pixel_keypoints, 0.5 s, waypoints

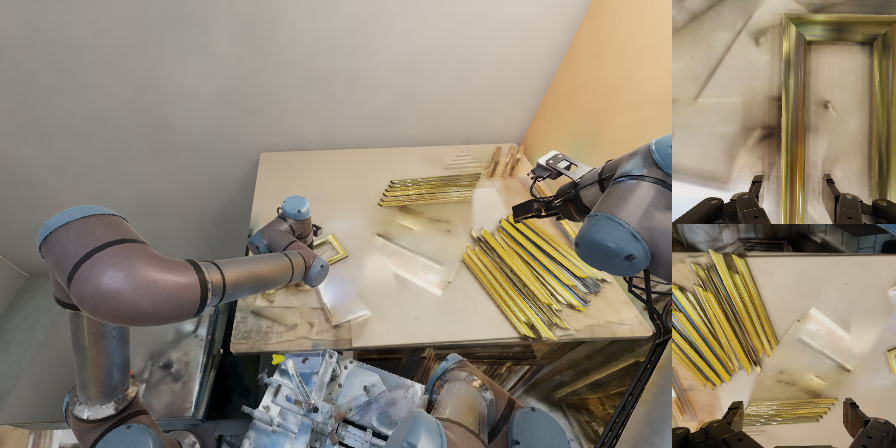R 431 -15 677, 0 21 98, -100 4 -1, 88. L -104 157 1075, 2 66 75, -50 -65 58, 54. Camera 940, -2 -66 -75

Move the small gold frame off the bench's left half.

L467541508468566497472576518
